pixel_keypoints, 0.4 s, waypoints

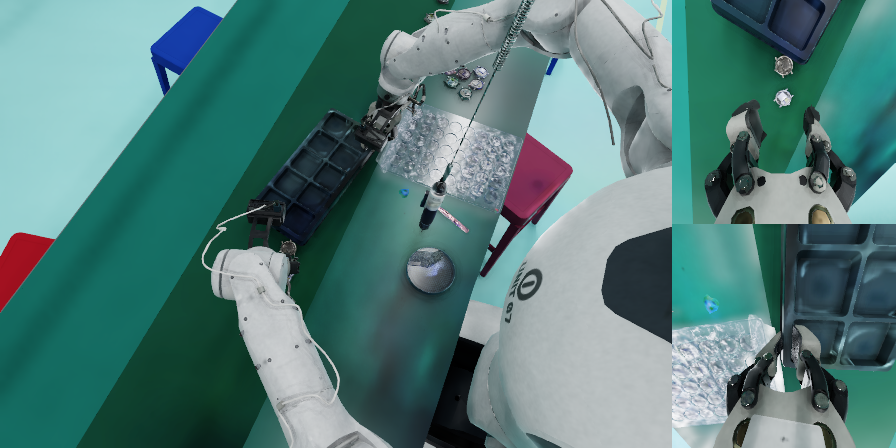R 87 -191 1080, -26 66 71, -85 -51 16, 12. L -120 78 893, 3 -1 100, 100 7 -3, 55. Camera 962, 0 -40 -92

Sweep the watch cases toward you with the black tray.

R550358475540422476532418474 L431566500461558500423554500
